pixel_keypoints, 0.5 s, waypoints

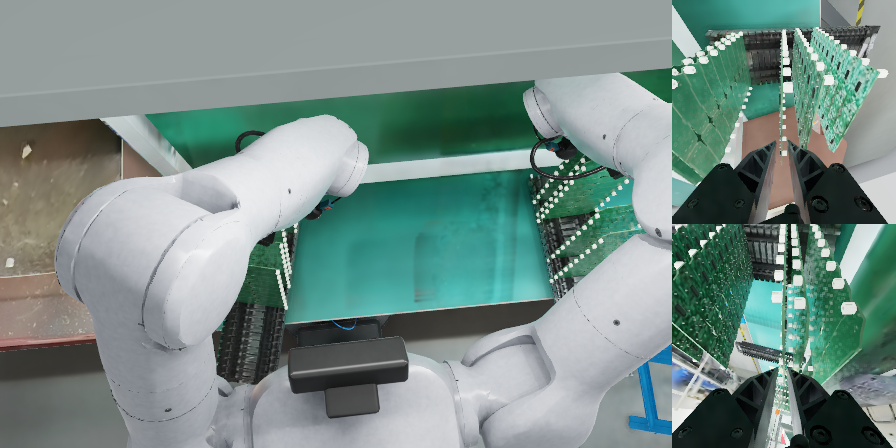R 496 -123 869, 70 19 69, -14 -91 39, 8. L -150 -11 843, -51 29 81, -13 91 -40, 11. Camera 1117, 0 -21 -98

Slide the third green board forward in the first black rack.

R757369517782409516777393514 L442463517412507516414486514
